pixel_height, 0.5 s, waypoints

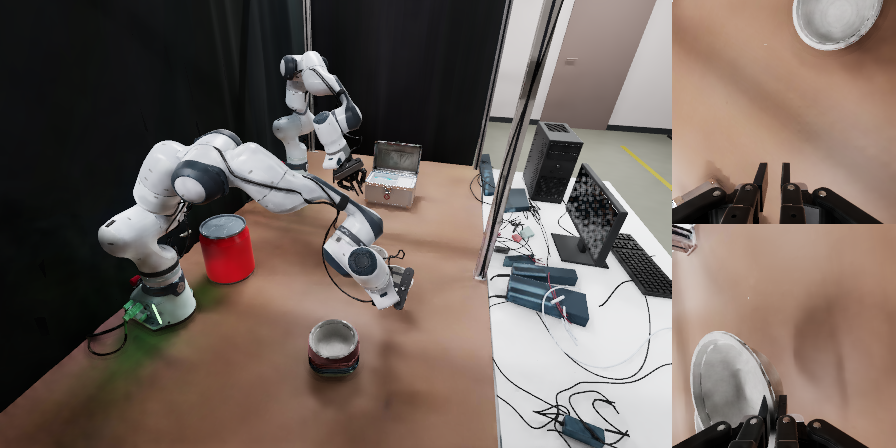R 164 775 870, 29 77 56, -35 64 -69, 9. L 96 648 1341, 42 90 9, -88 43 -20, 14. Camera 875, 0 51 86, 100 0 0

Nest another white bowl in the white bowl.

R356308151498499501499 L359192227500500500501
